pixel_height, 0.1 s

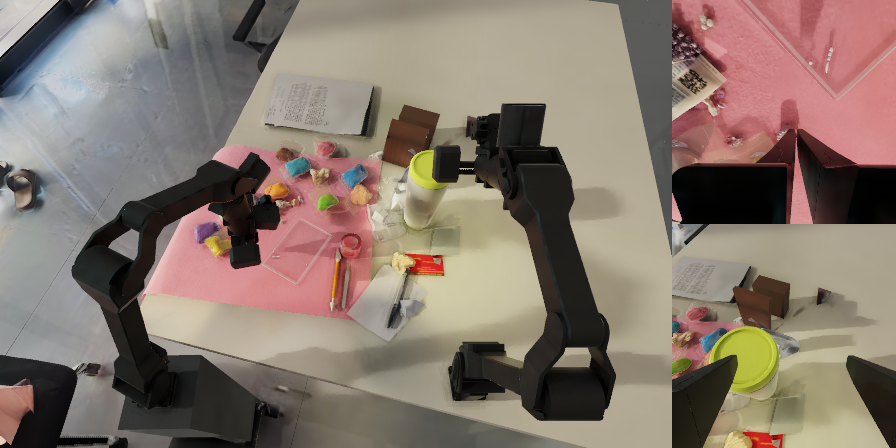R 263 572 487, 1 65 76, 100 -1 -1, 86. L -205 811 434, 0 100 0, 20 0 -98, 0. Camera 856, 0 86 51, 100 0 0

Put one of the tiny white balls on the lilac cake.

L241240048500501500499
